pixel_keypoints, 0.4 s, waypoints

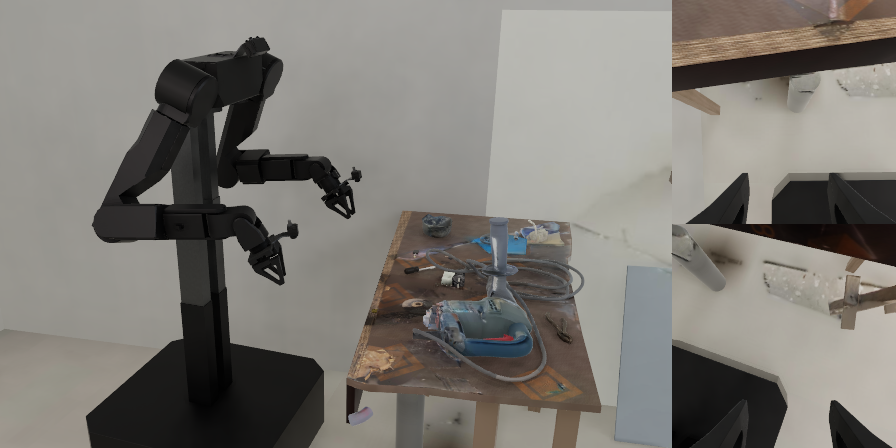R -137 129 1656, 50 81 30, 1 34 -94, 45. L 42 -35 2101, 55 83 9, -34 32 -89, 43. Base. Camera 792, 0 -94 -34

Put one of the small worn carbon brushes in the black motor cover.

R419520500447569502444587498 L493436500511487502517480498 B520498502
